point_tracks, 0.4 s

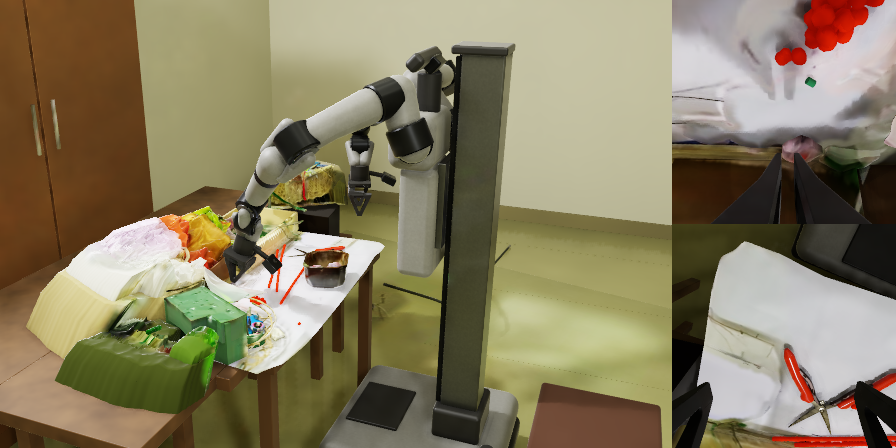R 70 -51 2162, 0 94 34, -1 34 -94, 89. L -268 143 1887, -30 84 45, -34 34 -87, 8. Camera 831, 0 -94 -34
0: (359.7, 169.1, 2.121)
1: (358.7, 201.6, 2.213)
2: (359.6, 213.1, 2.110)
10: (246.0, 240.1, 1.833)
11: (232.3, 279.9, 1.875)
12: (237.2, 275.6, 1.899)

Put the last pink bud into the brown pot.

0: (359.7, 169.1, 2.121)
1: (358.7, 201.7, 2.213)
2: (359.6, 213.1, 2.110)
10: (234.3, 241.3, 1.833)
11: (216.5, 283.7, 1.857)
12: (228.3, 274.4, 1.913)
